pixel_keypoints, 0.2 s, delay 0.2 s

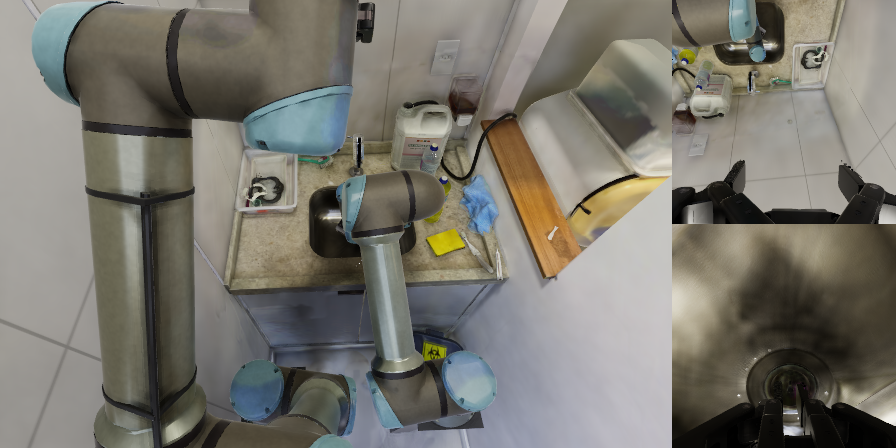R 92 26 1442, 17 42 89, -79 -49 38, 16. L -33 -259 497, -7 -20 98, -100 -3 -8, 88. Camera 1062, -2 -55 -84

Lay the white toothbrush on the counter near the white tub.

R518487487527511486517502490 L478174500439221500515229500
